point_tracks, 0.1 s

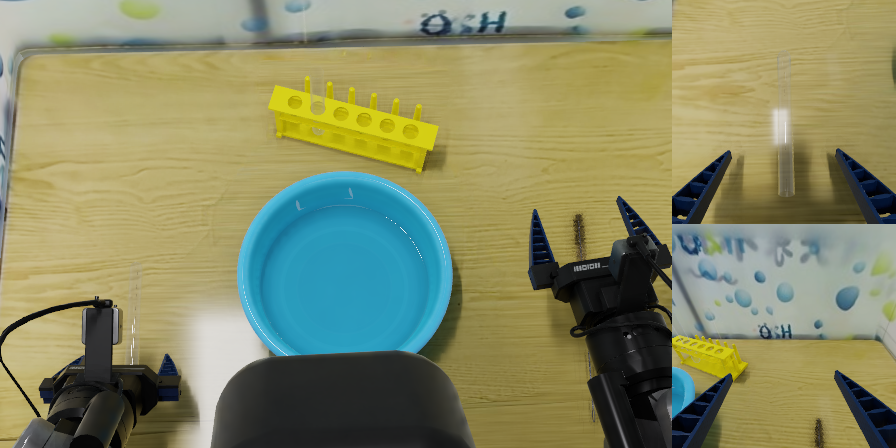R 289 -12 1190, -19 -84 51, 98 -15 12, 101. L -267 175 1257, -1 -29 96, 100 -2 0, 101. Camera 1295, 0 -32 -95
0: (613.2, 302.7, 1.128)
1: (530.6, 222.0, 1.182)
2: (627.5, 206.6, 1.197)
10: (103.5, 407.6, 1.142)
11: (172.1, 362.3, 1.258)
12: (75.7, 364.1, 1.257)

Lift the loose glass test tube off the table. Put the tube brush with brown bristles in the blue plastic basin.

0: (609.7, 302.5, 1.136)
1: (528.7, 226.3, 1.202)
2: (623.7, 216.8, 1.219)
10: (103.5, 407.5, 1.142)
11: (172.0, 362.2, 1.258)
12: (75.6, 364.1, 1.257)
